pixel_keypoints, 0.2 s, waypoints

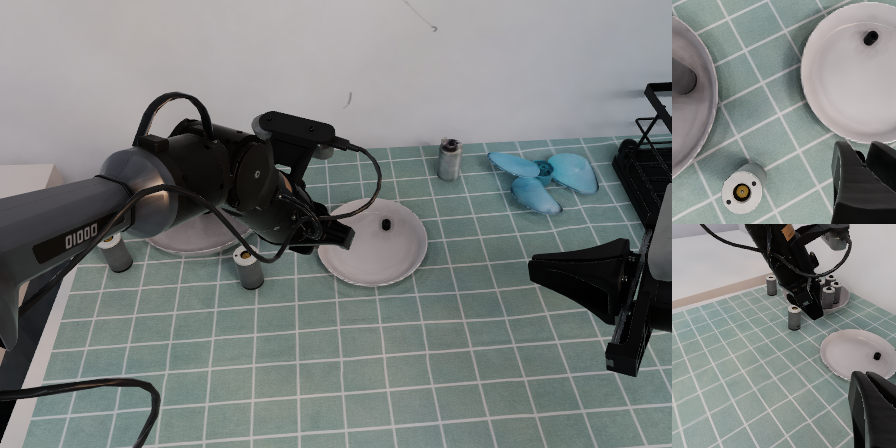R 172 37 459, -80 -12 59, 51 -65 56, 0. L -32 11 631, 25 27 93, 90 29 -33, 11. Camera 566, -5 -67 -74

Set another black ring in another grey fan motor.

R872610498705580498712555498 L377481501431524508411517502
